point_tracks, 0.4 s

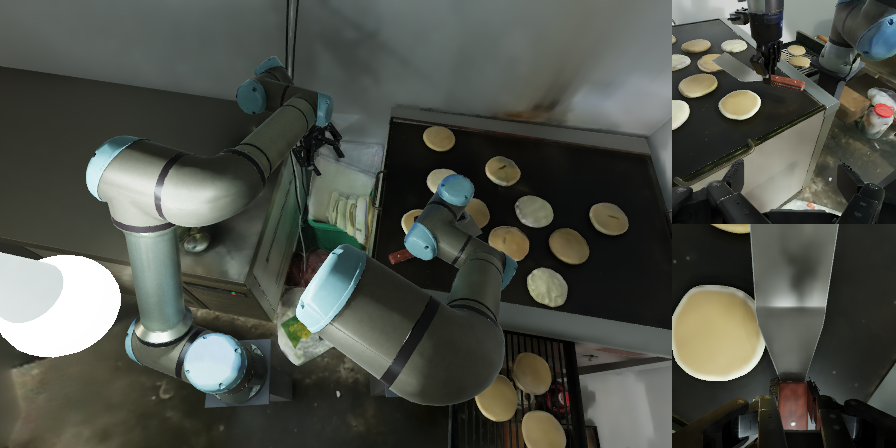R 256 69 1056, -2 47 88, 37 82 -43, 28. L -15 -168 1042, 53 78 35, -71 63 -33, 87. Camera 1178, 0 -47 -88
0: (433.2, 228.9, 0.950)
1: (418.9, 240.6, 1.066)
2: (426.6, 254.4, 1.045)
10: (308.0, 130.8, 1.001)
11: (317.5, 177.2, 1.025)
12: (343.7, 156.1, 1.060)

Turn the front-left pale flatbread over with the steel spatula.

0: (442.7, 239.3, 0.948)
1: (429.9, 253.9, 1.058)
2: (431.4, 260.1, 1.049)
10: (307.9, 130.8, 1.001)
11: (317.4, 177.2, 1.025)
12: (343.7, 156.0, 1.060)
